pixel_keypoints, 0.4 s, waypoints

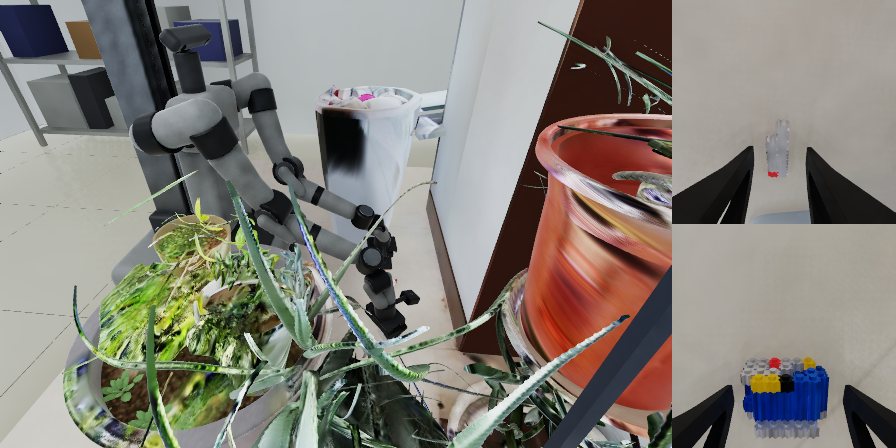R 146 313 962, 11 78 61, 50 49 -72, 68. L 162 131 1228, 1 69 73, -100 3 -2, 34. Camera 818, 0 -83 -56

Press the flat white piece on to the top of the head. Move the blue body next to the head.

R548621500542646495557673505 L545522501537553501548553501
